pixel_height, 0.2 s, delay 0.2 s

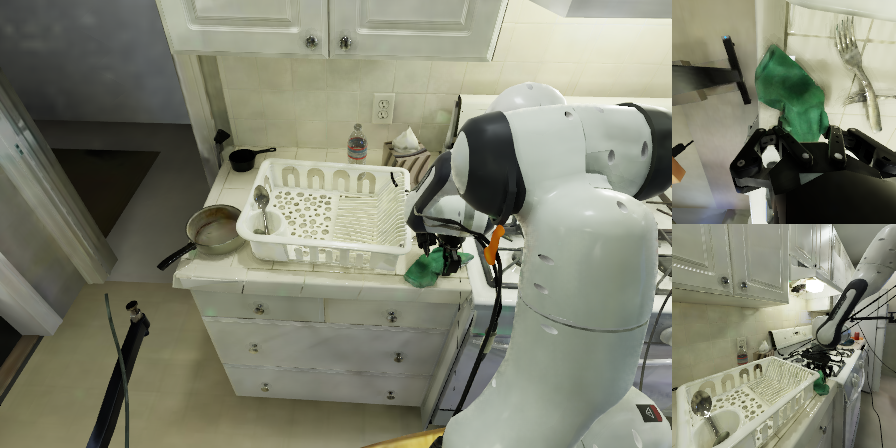R 289 823 669, 1 100 0, -1 0 100, 65. Camera 837, 0 71 71, 100 0 0

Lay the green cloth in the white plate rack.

R441264013500500501441
